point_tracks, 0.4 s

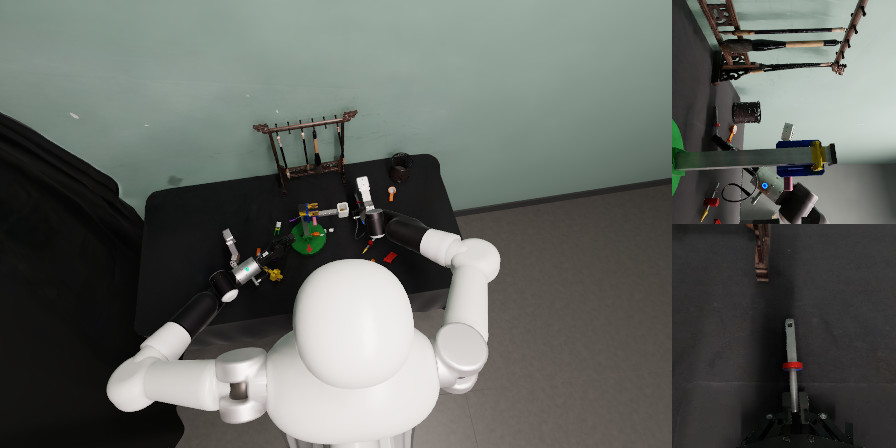R 100 -56 1412, -12 -22 97, 98 -20 7, 7. L -150 50 1168, 78 -57 27, 0 -43 -90, 21. Camera 1267, -2 -43 -90
0: (367.1, 215.8, 1.295)
1: (357.8, 210.7, 1.411)
2: (364.2, 209.4, 1.413)
10: (260.6, 260.7, 1.136)
11: (290.0, 236.6, 1.150)
12: (291.5, 241.4, 1.187)

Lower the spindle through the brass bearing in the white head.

0: (367.4, 215.4, 1.285)
1: (358.8, 210.4, 1.401)
2: (363.7, 209.4, 1.402)
